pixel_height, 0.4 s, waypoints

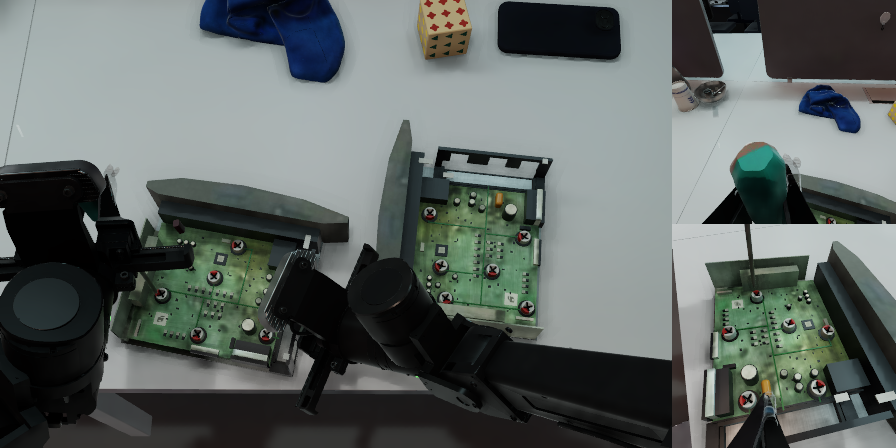R -72 784 218, -77 55 33, 39 -1 92, 0. L -213 580 266, -7 30 95, 100 1 7, 19. Camera 847, -2 93 38, 100 2 0

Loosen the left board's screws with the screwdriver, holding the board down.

R291320054497501496500 L097191268500502500481
